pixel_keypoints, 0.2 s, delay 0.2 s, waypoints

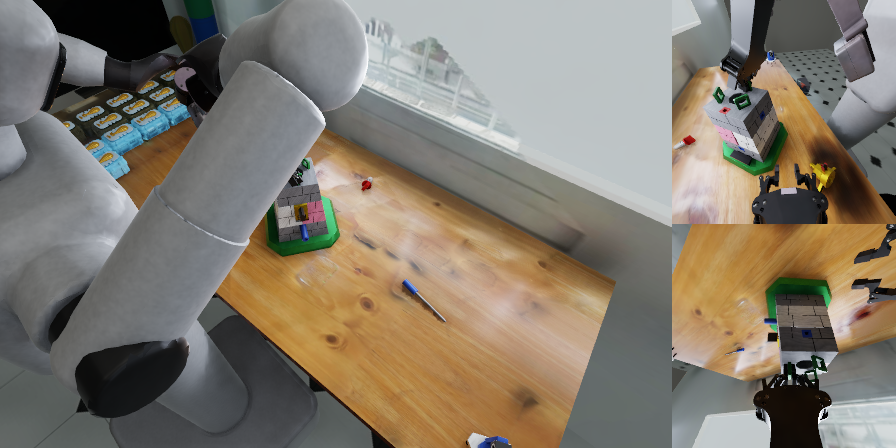R -85 -100 764, 40 49 78, -24 -76 60, 6. L -238 -101 880, 45 89 11, -81 45 -38, 29. Camera 735, 0 -62 -78

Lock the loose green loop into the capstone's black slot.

R430375501462435503461426498 L380374500394447499413433502
